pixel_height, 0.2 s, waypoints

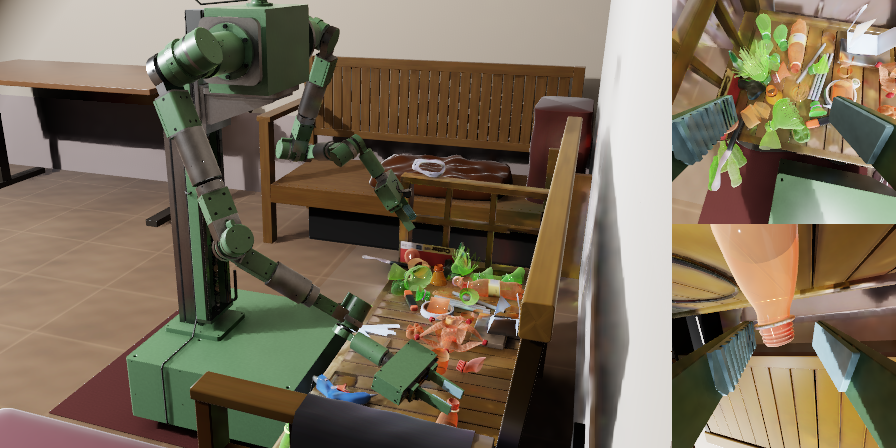R 242 848 1244, 80 26 -54, 58 -9 81, 52. L 223 701 1954, 57 82 -9, -17 1 -99, 86. Base. Camera 916, 0 34 94, 100 0 0

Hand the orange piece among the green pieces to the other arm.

R451386103500501499520 B500500500
